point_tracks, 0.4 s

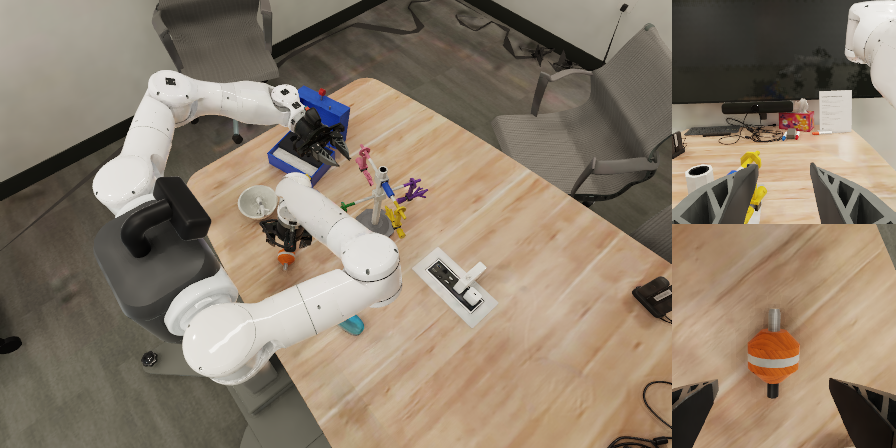R -139 57 1169, -17 51 84, -99 -8 -15, 72. L 14 -166 1050, 61 68 -41, -79 54 -28, 33. Camera 1146, 0 -51 -86
0: (291.5, 222.3, 1.068)
1: (304.0, 244.6, 1.176)
2: (272.5, 242.2, 1.163)
10: (314.4, 133.7, 1.099)
11: (333.3, 165.7, 1.043)
12: (349.2, 155.8, 1.058)

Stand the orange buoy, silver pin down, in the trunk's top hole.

0: (290.7, 227.4, 1.088)
1: (303.1, 248.9, 1.196)
2: (271.9, 246.1, 1.183)
10: (314.4, 133.7, 1.099)
11: (333.2, 165.8, 1.043)
12: (349.2, 155.7, 1.058)
